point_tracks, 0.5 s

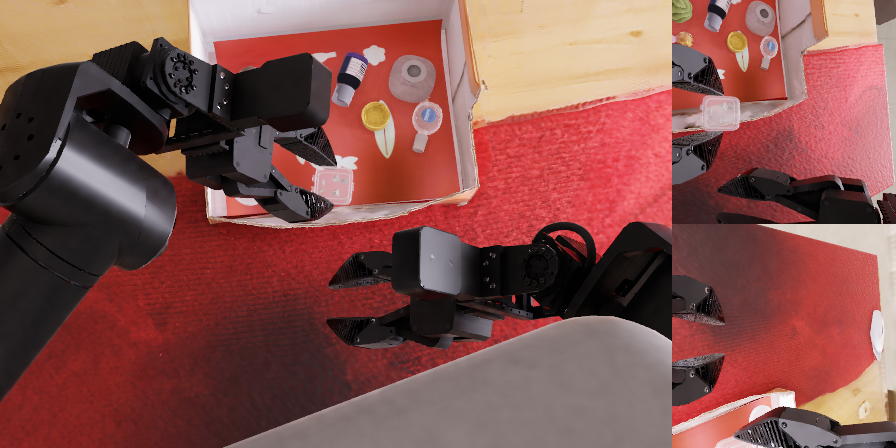R 2 77 825, -71 13 69, 6 -97 24, 29. L -10 -39 823, 57 25 78, -7 96 -26, 35. Camera 907, 0 -25 -97
0: (435.5, 293.9, 0.741)
1: (336.4, 328.5, 0.819)
2: (339.4, 278.1, 0.831)
10: (245.1, 144.1, 0.729)
11: (323.8, 211.4, 0.816)
12: (327.9, 157.4, 0.830)

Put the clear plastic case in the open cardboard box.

0: (435.6, 294.1, 0.742)
1: (336.5, 328.9, 0.819)
2: (339.5, 277.8, 0.831)
10: (270.2, 112.6, 0.790)
11: (340.8, 177.4, 0.877)
12: (344.8, 130.7, 0.890)
